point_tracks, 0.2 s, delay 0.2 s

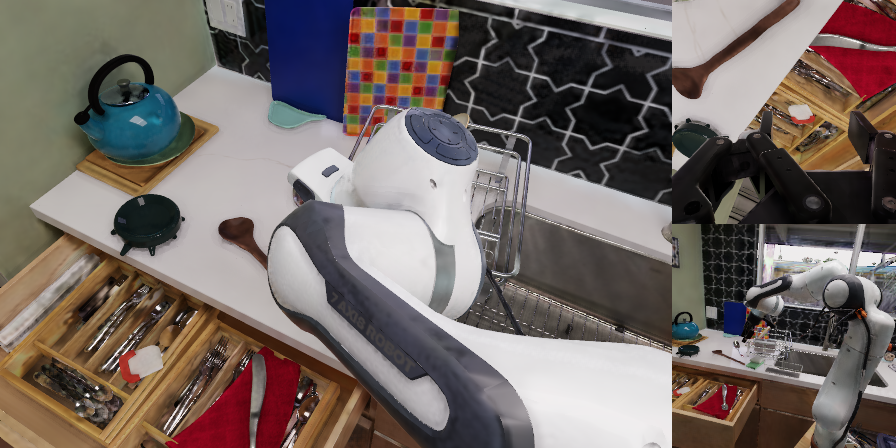R -44 74 681, -38 43 82, 1 89 -46, 60. Camera 1002, -1 -67 -74
0: (337.3, 242.9, 0.583)
1: (304.8, 251.3, 0.700)
2: (303.4, 305.3, 0.663)

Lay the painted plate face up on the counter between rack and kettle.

0: (419.8, 189.0, 0.628)
1: (385.7, 198.0, 0.751)
2: (346.1, 216.6, 0.707)
